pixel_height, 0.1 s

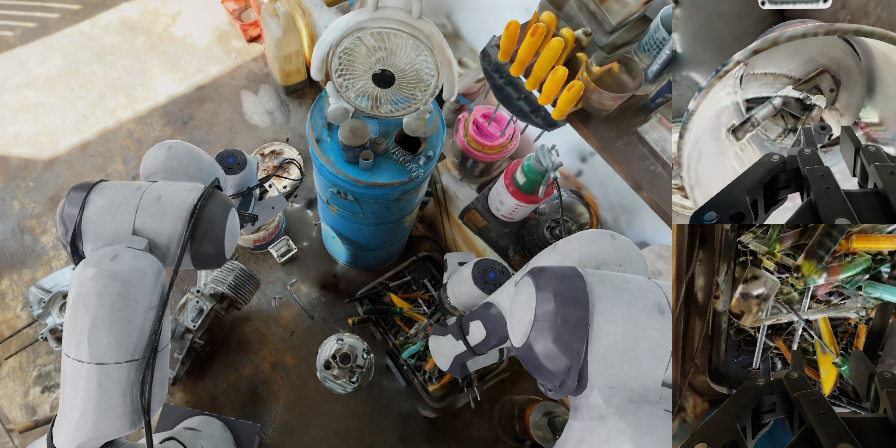R 244 1064 200, -3 100 4, -73 0 -69, 39. L -261 1123 488, -8 99 10, -78 0 -62, 24. Camera 1286, -1 93 37, 100 1 0

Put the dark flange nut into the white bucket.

R441308222500500500499 L249207163500500501510
